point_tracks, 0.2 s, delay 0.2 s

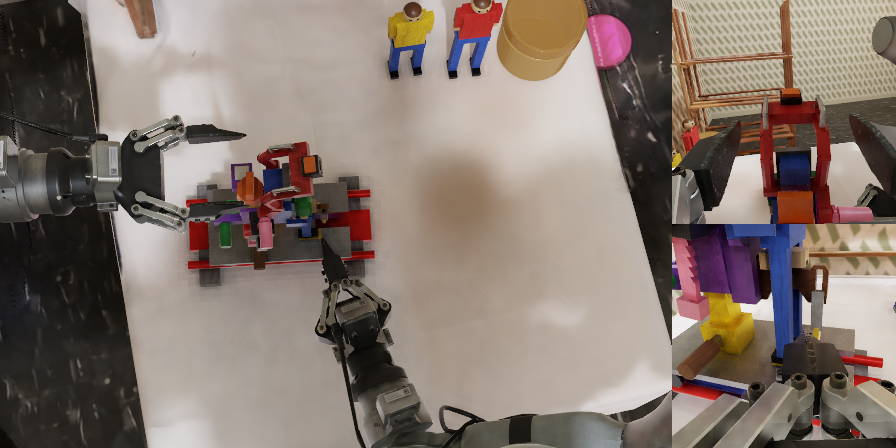R -14 24 1305, -33 -86 39, 94 -32 9, 0. L -98 -54 1111, 100 -6 1, 6 97 -24, 68. Camera 1359, 0 -24 -97
0: (358.7, 334.5, 1.258)
1: (316.5, 247.2, 1.304)
2: (332.3, 241.8, 1.306)
10: (122.1, 177.9, 1.109)
11: (241.9, 212.6, 1.100)
12: (238.3, 129.5, 1.122)

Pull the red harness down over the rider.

0: (358.8, 334.5, 1.258)
1: (316.7, 247.2, 1.304)
2: (332.5, 241.8, 1.306)
10: (151.0, 174.2, 1.108)
11: (271.2, 208.7, 1.101)
12: (267.0, 126.7, 1.121)
